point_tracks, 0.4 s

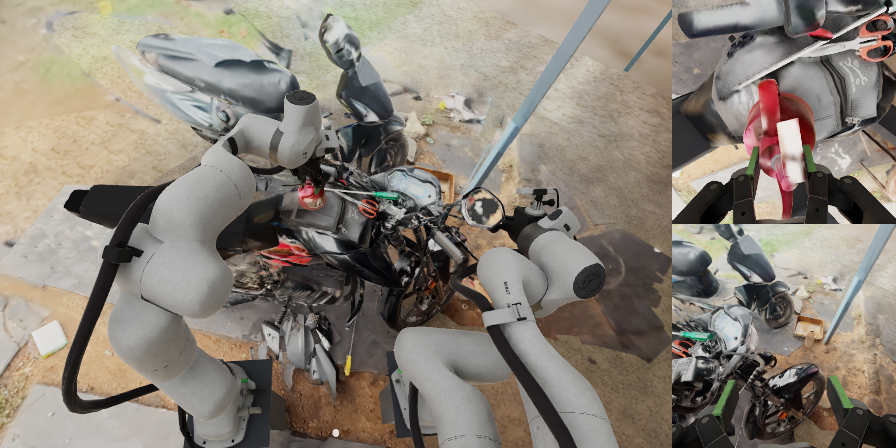R 441 -38 951, -6 -42 91, 100 -5 4, 91. L -80 -116 1101, 0 51 86, 86 44 -26, 46. Camera 1981, 0 -51 -86
0: (524.2, 229.3, 0.842)
1: (479.7, 211.0, 0.948)
2: (519.9, 208.8, 0.953)
10: (307.8, 161.3, 0.997)
11: (319.3, 191.2, 1.092)
12: (301.5, 182.4, 1.109)

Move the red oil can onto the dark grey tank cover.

10: (311.2, 166.6, 1.013)
11: (317.1, 193.2, 1.113)
12: (309.8, 189.9, 1.119)
